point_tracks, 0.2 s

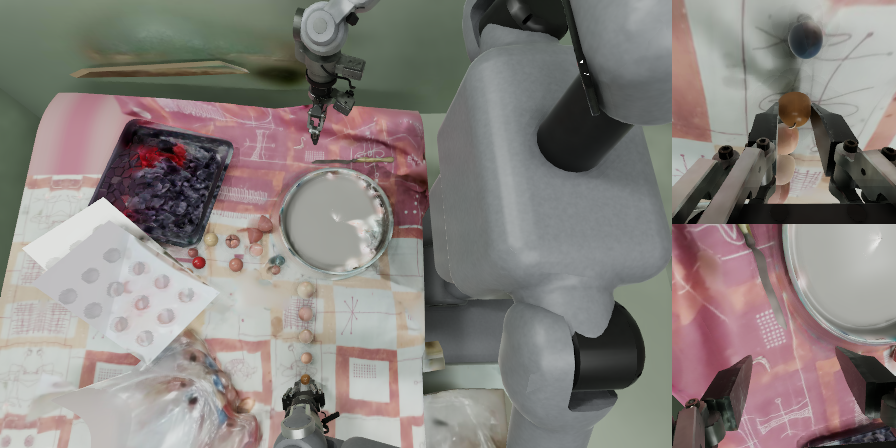R -45 -238 1034, -8 48 87, -22 85 -48, 66. L -74 384 968, -4 -2 100, -99 11 -4, 24. Camera 1064, 0 -29 -96
0: (320.7, 97.5, 0.929)
1: (322.5, 120.5, 1.055)
2: (314.5, 144.9, 1.013)
10: (303.4, 404.5, 0.848)
11: (296.5, 382.4, 0.967)
12: (314.5, 380.1, 0.969)

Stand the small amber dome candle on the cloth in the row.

0: (320.8, 97.7, 0.929)
1: (322.6, 120.4, 1.055)
2: (314.5, 145.1, 1.012)
10: (303.0, 404.2, 0.854)
11: (301.1, 381.5, 0.973)
12: (309.2, 380.5, 0.974)
